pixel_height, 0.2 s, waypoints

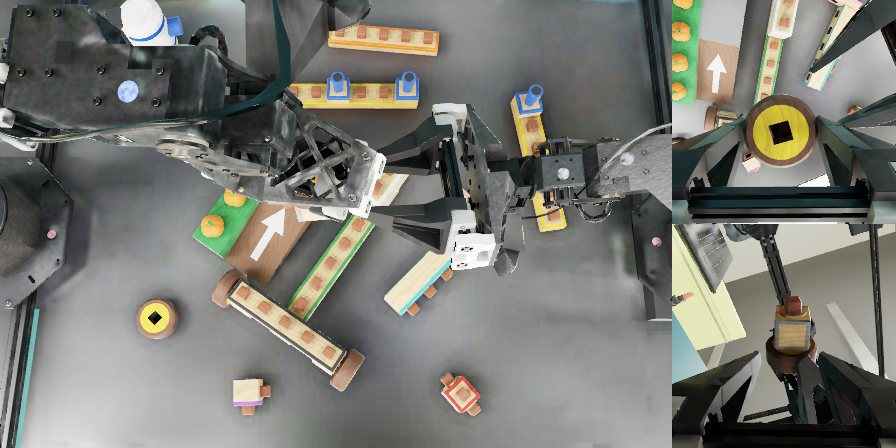R 15 505 160, -100 0 -7, 6 -28 -96, 45. L -44 475 161, 22 97 12, 92 -16 -35, 50. Camera 774, -4 97 25, 100 4 0

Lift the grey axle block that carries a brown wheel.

R353193271497501499501 L308179299500500500460
